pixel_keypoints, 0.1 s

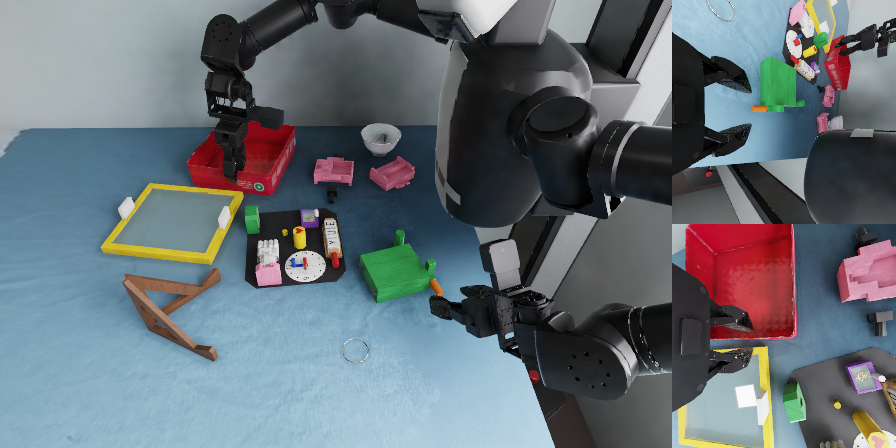R -265 -127 1112, -8 72 69, -21 67 -71, 31. L 224 141 834, -24 -6 97, 95 -21 22, 59. Camera 724, 0 -73 -68

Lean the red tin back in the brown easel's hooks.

R397373502403427492400433512 L646628500630598501593614499
